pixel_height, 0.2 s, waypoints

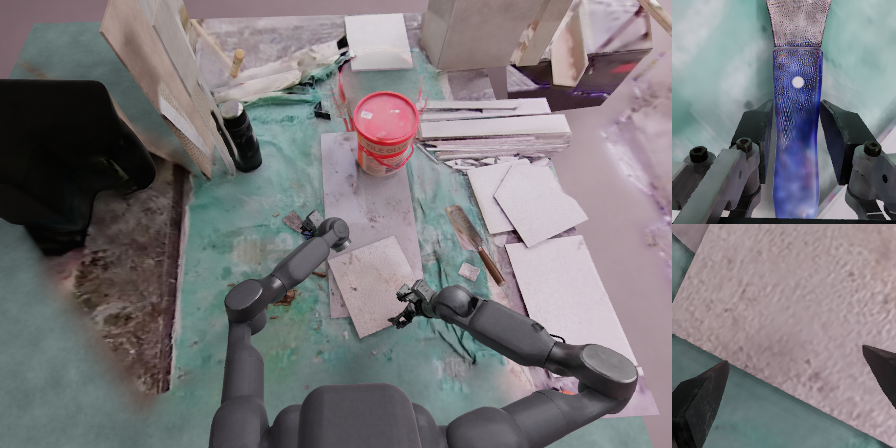R 172 1318 307, -41 90 15, 59 13 80, 88. L -118 1368 593, -31 89 33, 72 -1 69, 30. Camera 1383, -2 90 43, 100 2 0

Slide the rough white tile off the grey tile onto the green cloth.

R407307065496503486500 L312238015501500501470
